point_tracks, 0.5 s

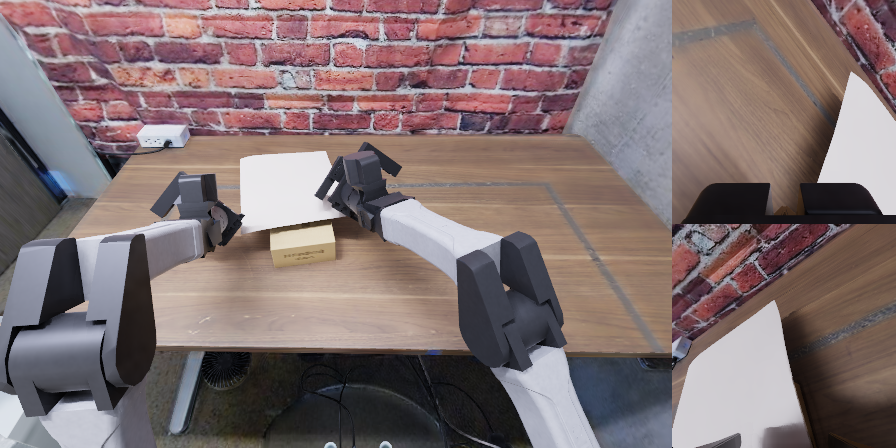R -8 -57 792, -26 -32 91, 80 45 39, 74. L -227 3 765, -18 -17 97, 62 -78 -3, 0. Camera 610, -1 -70 -72
0: (346.9, 214.9, 0.683)
1: (316.0, 189.9, 0.774)
2: (348.1, 209.0, 0.810)
10: (229.6, 236.3, 0.649)
11: (239.2, 221.9, 0.765)
12: (233.8, 228.8, 0.765)

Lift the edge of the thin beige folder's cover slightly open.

0: (352.9, 213.9, 0.693)
1: (324.1, 188.9, 0.787)
2: (355.9, 207.8, 0.820)
10: (227.2, 239.8, 0.653)
11: (235.2, 226.6, 0.769)
12: (229.7, 233.4, 0.769)
